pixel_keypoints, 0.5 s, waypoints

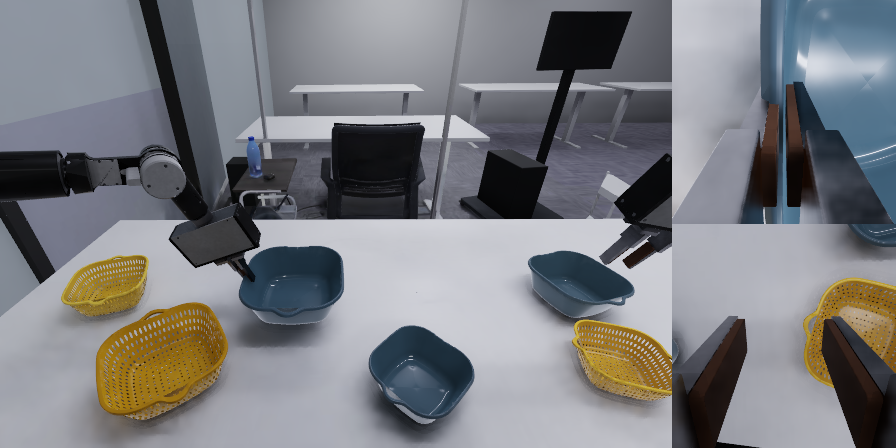R 440 52 494, -17 68 71, 98 17 8, 31. L -189 113 692, 34 73 59, 94 -31 -17, 2. Base. Camera 537, -1 -87 -49

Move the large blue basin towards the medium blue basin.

R855466500769546501797553500 L412512522443568521437571520 B500500504
